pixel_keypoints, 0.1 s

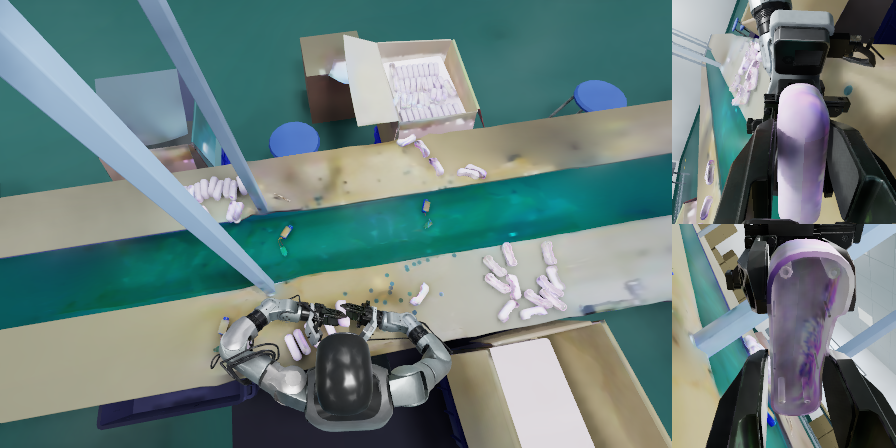R 19 271 951, -95 -28 -14, 31 -76 -57, 27. L 19 294 920, 95 23 20, -30 75 59, 27. Camera 1117, -2 -40 -92

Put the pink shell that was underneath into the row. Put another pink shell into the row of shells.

R541639500504632497508621503 L468632500504647497508636503
